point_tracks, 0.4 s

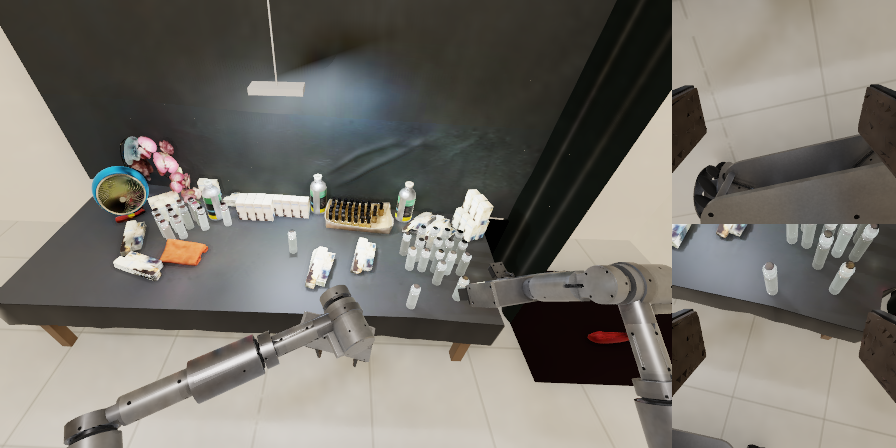R 322 150 711, -12 23 96, 98 -11 15, 78. L 4 311 758, 2 64 77, 97 18 -17, 78. Base. Camera 912, 1 -75 -66
0: (516.7, 289.5, 0.596)
1: (460.5, 294.7, 0.704)
2: (500.8, 288.3, 0.719)
10: (337.0, 336.8, 0.666)
11: (358.0, 360.5, 0.750)
12: (317.8, 350.2, 0.766)
base: (0.000, 0.000, 0.000)

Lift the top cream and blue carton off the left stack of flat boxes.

0: (516.6, 289.4, 0.596)
1: (460.5, 294.6, 0.704)
2: (500.8, 288.3, 0.719)
10: (336.9, 336.8, 0.666)
11: (358.0, 360.5, 0.750)
12: (317.8, 350.2, 0.766)
base: (0.020, 0.003, 0.000)
